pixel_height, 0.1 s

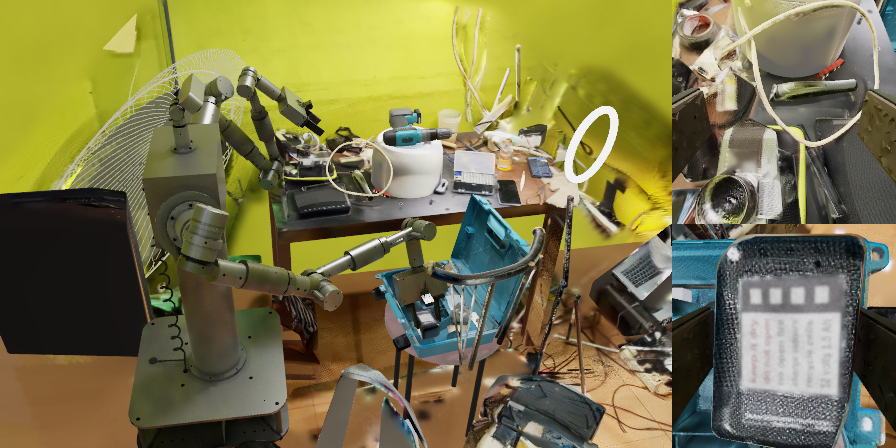R 273 1276 1355, 21 93 -31, -95 11 -31, 62. L -63 916 1936, 73 67 13, 15 2 -99, 78. Camera 1376, 0 56 83, 100 0 0

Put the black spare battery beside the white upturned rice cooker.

R425317110499499498459 L318126460500500500500
